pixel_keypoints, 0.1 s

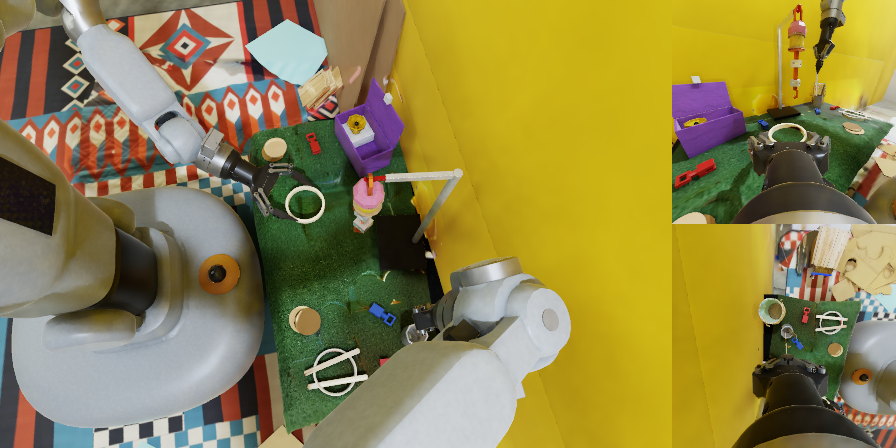R 155 149 653, -2 18 98, -97 25 -7, 1. L -71 -47 863, 88 45 17, -38 87 -32, 88. Camera 848, 0 -35 -94

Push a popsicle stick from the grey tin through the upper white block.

R615627460596620468588624468 L443438476478510474499457469
